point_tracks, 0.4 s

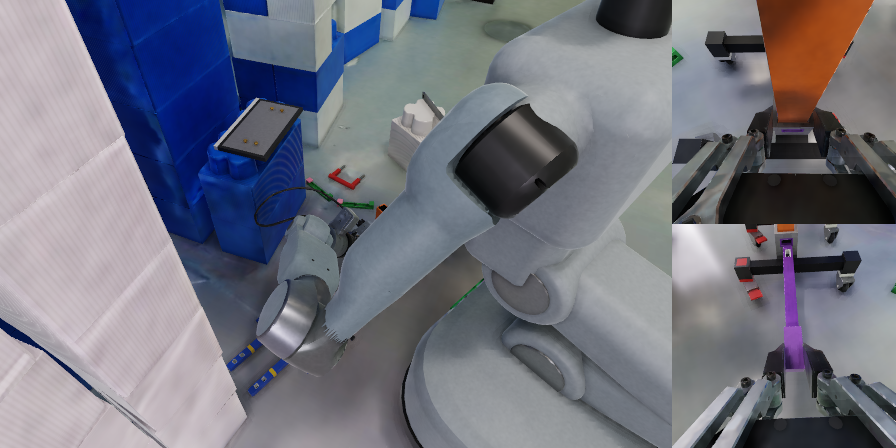R 344 -35 1259, -59 76 28, -55 -63 55, 18. L 115 81 1161, 59 18 79, 55 62 -55, 34. Camera 1000, 0 -67 -75
0: (479.7, 180.4, 1.226)
1: (456.5, 216.1, 1.249)
2: (447.6, 208.3, 1.270)
10: (353.7, 247.6, 1.067)
11: (384.2, 260.2, 1.146)
12: (372.1, 247.1, 1.176)

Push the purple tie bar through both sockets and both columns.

0: (478.2, 181.0, 1.224)
1: (452.8, 214.9, 1.251)
2: (448.0, 210.7, 1.262)
10: (353.8, 247.6, 1.067)
11: (380.4, 255.9, 1.156)
12: (375.9, 251.1, 1.167)
